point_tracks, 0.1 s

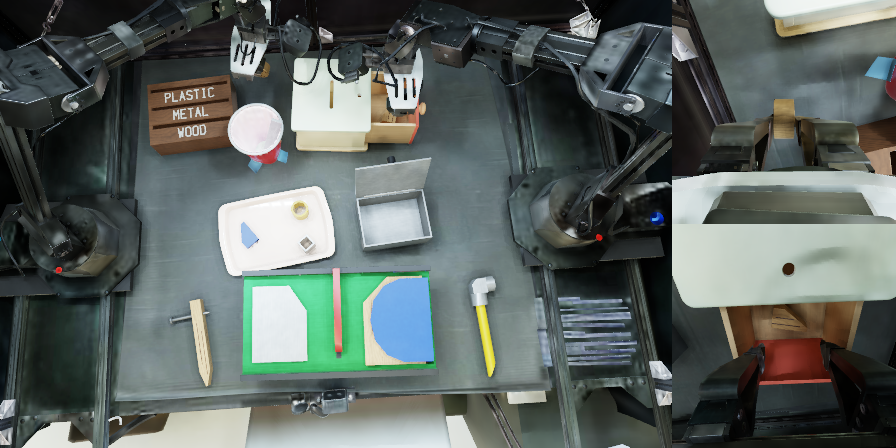R 121 -244 832, 1 21 98, 3 -98 21, 53. L -160 -323 876, 3 18 98, -18 97 -18, 18. Camera 852, -1 -21 -98
0: (407.6, 62.6, 0.714)
1: (398.3, 115.9, 0.824)
2: (398.2, 81.5, 0.839)
10: (244.0, 29.5, 0.758)
11: (256.0, 74.8, 0.873)
12: (259.9, 58.3, 0.879)

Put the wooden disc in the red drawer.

0: (416.7, 47.1, 0.654)
1: (400.8, 105.7, 0.765)
2: (401.5, 67.3, 0.779)
10: (236.1, 33.9, 0.689)
11: (261.2, 71.2, 0.807)
12: (263.6, 61.0, 0.807)
